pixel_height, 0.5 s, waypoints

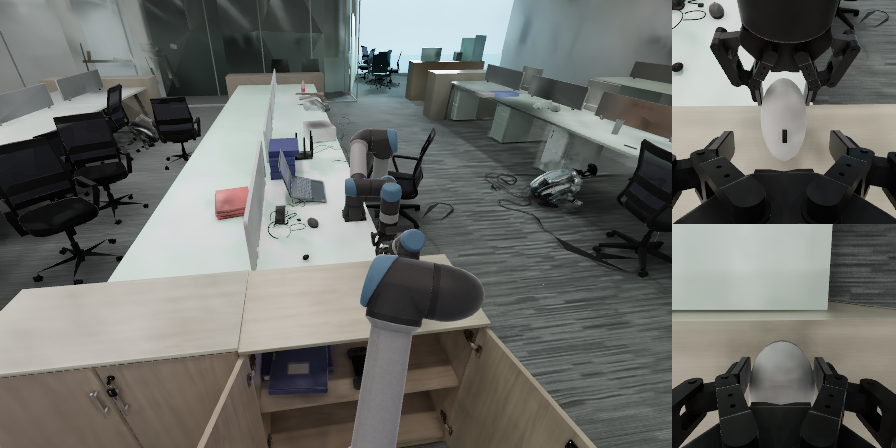R 214 858 1166, -1 100 0, 99 1 12, 56. L 222 810 1079, -9 71 70, 99 0 13, 85. Camera 1342, 0 53 85, 100 0 0

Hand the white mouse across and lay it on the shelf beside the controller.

R386250483500500500460 L387254483499500501493
